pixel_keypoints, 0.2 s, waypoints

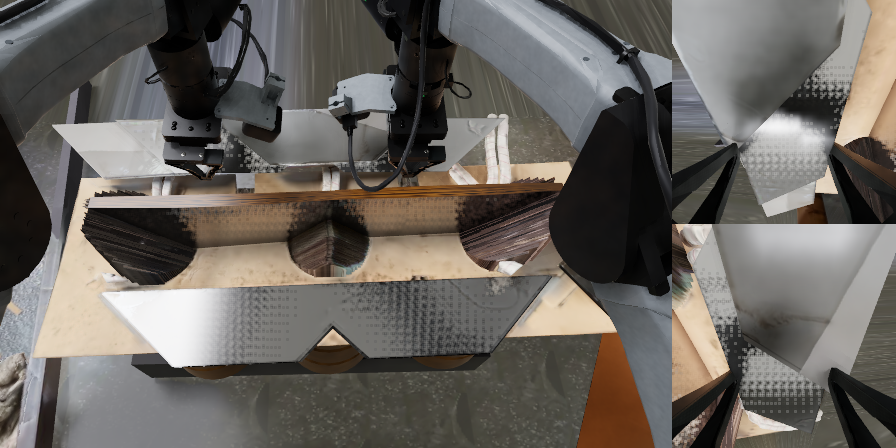R 95 -111 635, 0 42 91, -1 -91 42, 91. L -168 -108 629, -6 41 91, 0 91 -41, 92. Camera 547, 1 -49 -87

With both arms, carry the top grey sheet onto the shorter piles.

R584278500572415509567331493 L353282500372417508379333494
